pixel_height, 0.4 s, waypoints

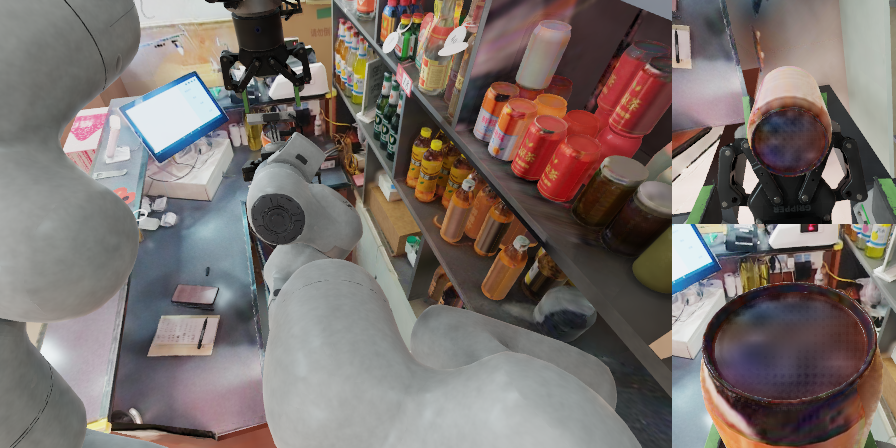R -116 479 626, -13 40 91, 99 -4 16, 65. L -115 354 619, 5 100 -1, 99 -5 14, 87. Camera 1144, 0 74 67, 100 0 0

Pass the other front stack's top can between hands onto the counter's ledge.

R278152681502499505480 L273110782502497506501
